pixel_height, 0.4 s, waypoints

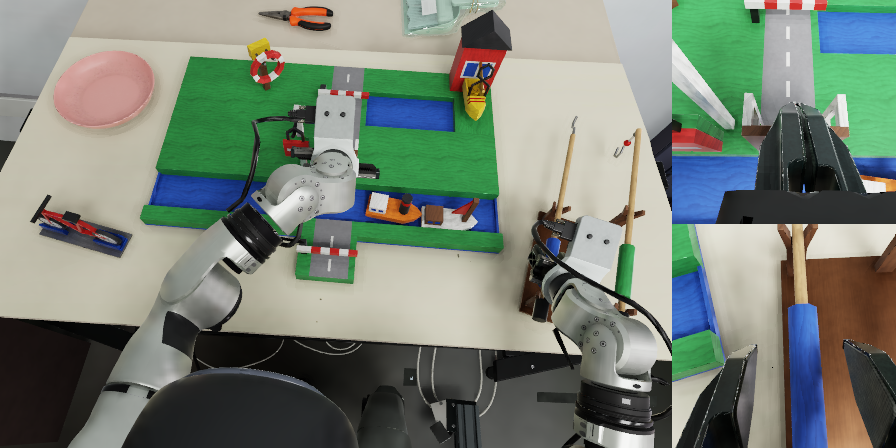R 322 593 222, 25 66 70, 93 2 -35, 47. L 4 536 379, 7 61 79, 100 -2 -8, 0. Camera 660, 0 91 42, 100 0 0

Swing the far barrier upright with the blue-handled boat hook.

R548256044498500500501 L336180098493501502500
